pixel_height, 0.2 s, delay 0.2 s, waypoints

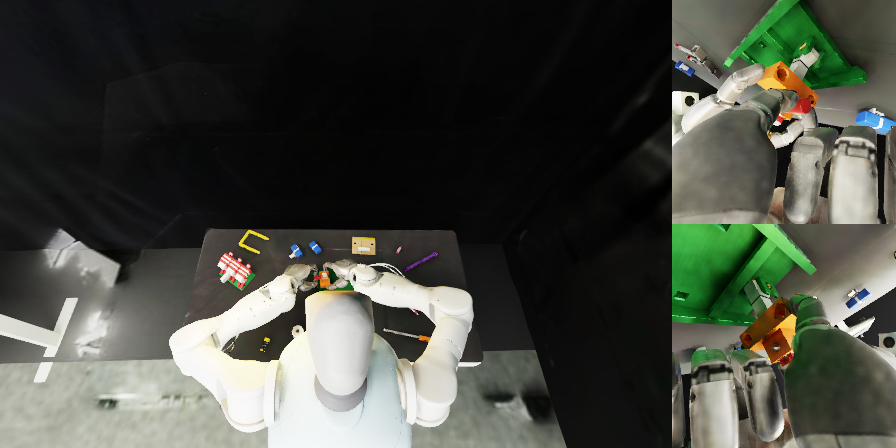R -11 1294 552, -49 87 -7, 14 0 -99, 62, tips -45 -60 206, -42 -134 205, -18 -76 102, 2 -77 94, 20 -85 82. L -63 1272 547, 49 87 9, -19 0 98, 12, tips -41 90 191, -42 109 193, -20 77 100, 0 79 94, 18 86 83. Camera 1366, 1 84 54, 100 -1 0

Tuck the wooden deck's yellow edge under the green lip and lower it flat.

R329279073500500500511t498505500i499499500 L317278096500500499511t498496502i499503501
